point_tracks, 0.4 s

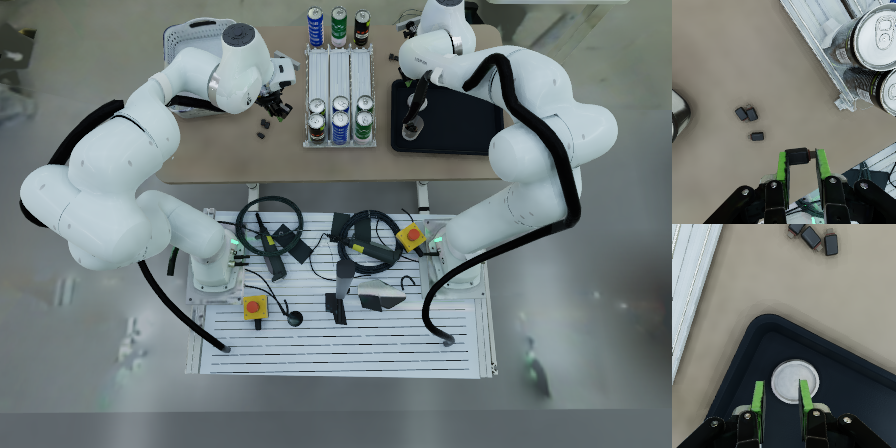R 251 -468 1205, -4 20 98, 91 -40 12, 30. L -179 -328 1112, 7 20 98, 84 52 -16, 28. Camera 1151, 0 -24 -97
0: (423.4, 56.0, 1.087)
1: (406.5, 82.5, 1.202)
2: (420.1, 77.2, 1.208)
10: (266.4, 92.6, 0.995)
11: (283.0, 118.3, 1.108)
12: (269.9, 110.8, 1.116)

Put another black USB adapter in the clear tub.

0: (422.4, 44.3, 1.110)
1: (406.6, 73.1, 1.222)
2: (417.2, 64.7, 1.231)
10: (280.3, 83.6, 0.955)
11: (293.1, 108.5, 1.070)
12: (287.4, 105.3, 1.074)
